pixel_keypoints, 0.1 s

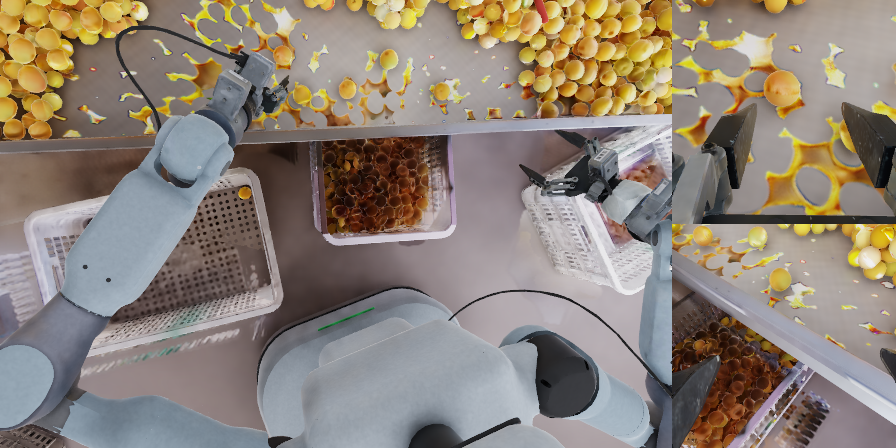R 400 -152 853, -62 -61 50, 73 -68 7, 101. L -118 -292 817, 27 -64 72, 86 50 13, 55. Camera 1318, 15 1 -99

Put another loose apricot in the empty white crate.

L413303516456281517420247515
